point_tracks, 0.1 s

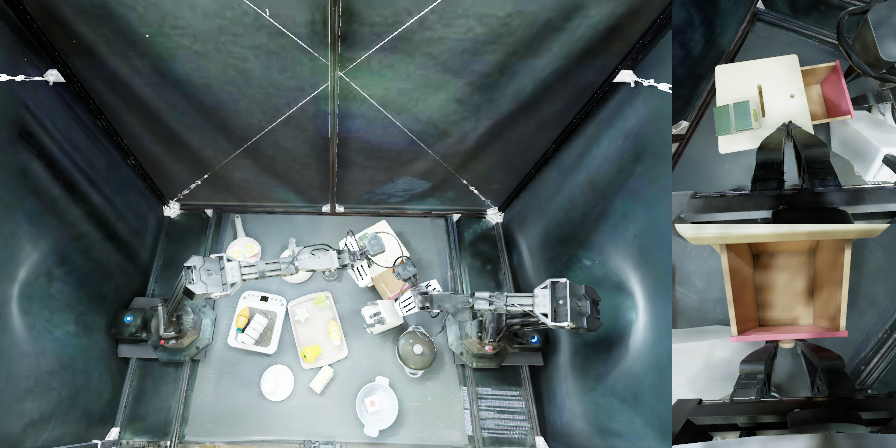R 223 235 1205, -20 11 97, 87 -44 23, 25. L 106 123 1181, 57 11 82, 40 83 -39, 0. Camera 1237, 1 -44 -90
0: (421.5, 300.8, 1.088)
1: (399.9, 300.9, 1.200)
2: (411.4, 294.1, 1.210)
10: (349.3, 262.0, 1.083)
11: (371.3, 265.9, 1.177)
12: (368.5, 260.4, 1.185)

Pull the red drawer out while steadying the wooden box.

0: (421.5, 302.3, 1.086)
1: (402.8, 300.5, 1.200)
2: (407.9, 297.4, 1.205)
10: (349.1, 263.5, 1.096)
11: (369.8, 267.8, 1.192)
12: (367.0, 262.3, 1.199)
